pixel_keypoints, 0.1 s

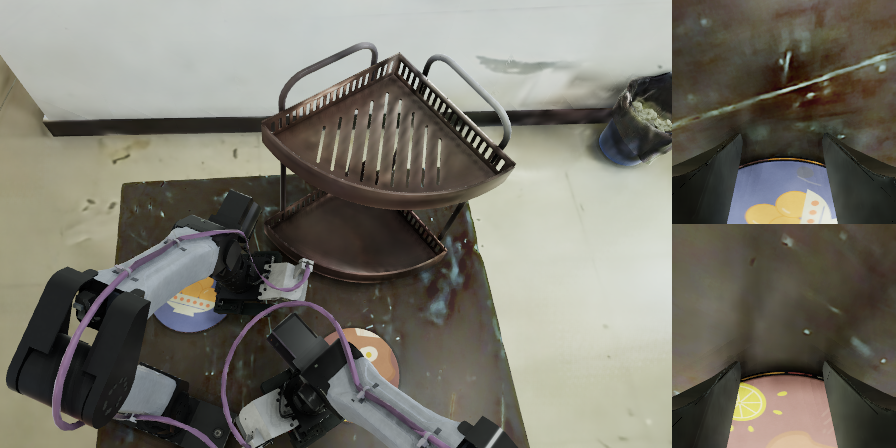R -42 300 830, -35 56 75, -54 -77 33, 62. L -161 130 904, 31 46 83, -14 89 -44, 61. Camera 895, 6 -43 -90

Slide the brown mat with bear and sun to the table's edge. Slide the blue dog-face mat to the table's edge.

R499733494486801492462740491 L380568495409637495418578493
